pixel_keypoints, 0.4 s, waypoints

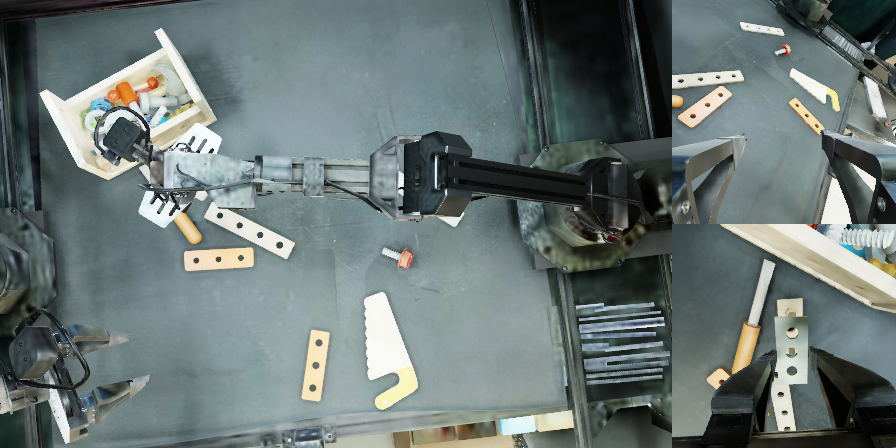R -225 -66 1036, -17 -1 99, 54 -84 8, 29. L -267 177 888, 83 -22 51, 50 71 -49, 61. Camera 1097, 0 -9 -100

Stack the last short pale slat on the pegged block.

R346423520348439519355423517 L201748501308739501287664501
